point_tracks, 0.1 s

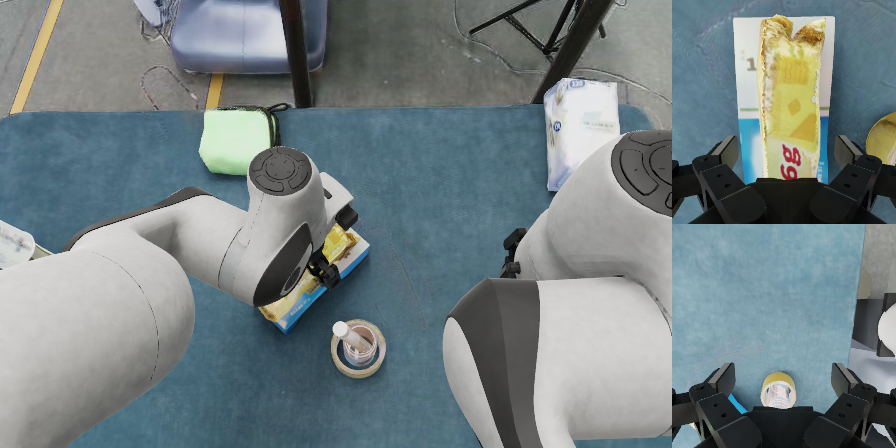R 212 104 571, 6 41 91, 3 91 -41, 85. L -50 67 833, 3 39 92, 70 65 -29, 84. Camera 880, -3 -39 -92
0: (550.9, 281.7, 0.461)
1: (508.0, 270.1, 0.592)
2: (524.8, 358.1, 0.549)
10: (299.7, 237.9, 0.722)
11: (327.9, 283.8, 0.817)
12: (286.2, 243.1, 0.848)

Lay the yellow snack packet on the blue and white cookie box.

10: (296.0, 227.9, 0.681)
11: (326.2, 277.6, 0.776)
12: (282.2, 234.9, 0.807)
